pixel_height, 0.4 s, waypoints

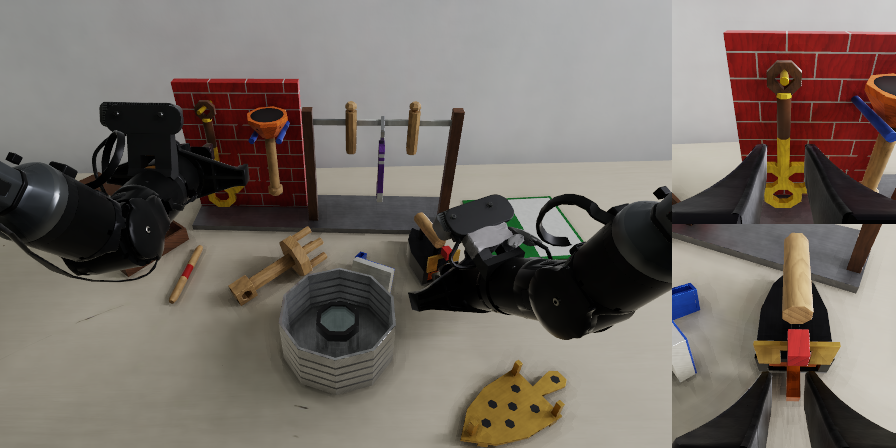R 136 421 414, -25 64 72, 94 0 33, 20. L -186 292 518, 5 19 98, 100 1 -6, 23. Camera 452, -1 62 78, 100 2 0

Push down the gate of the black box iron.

R472263087500501500501 L197153161500500500501
